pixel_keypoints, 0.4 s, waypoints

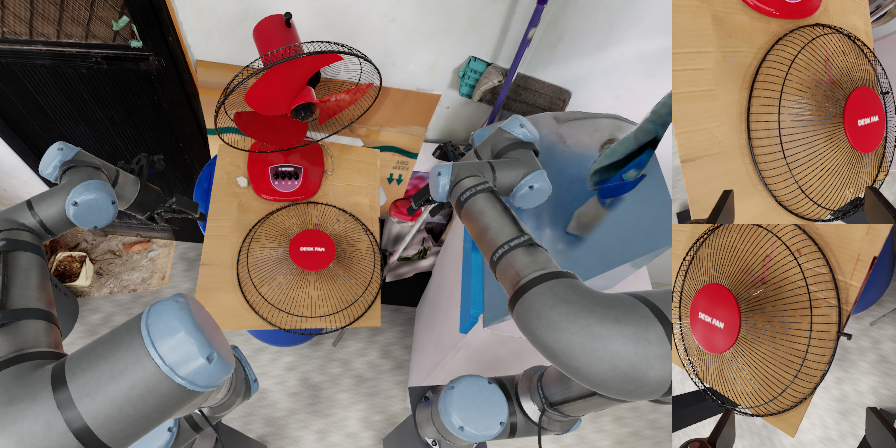R 214 -25 994, -55 54 64, 77 4 63, 88. L -351 -4 947, 51 36 78, 86 -17 -49, 87. Camera 1046, 0 -55 -83

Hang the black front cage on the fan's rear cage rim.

R579462701544498627555512640 L357485686404507622389525639
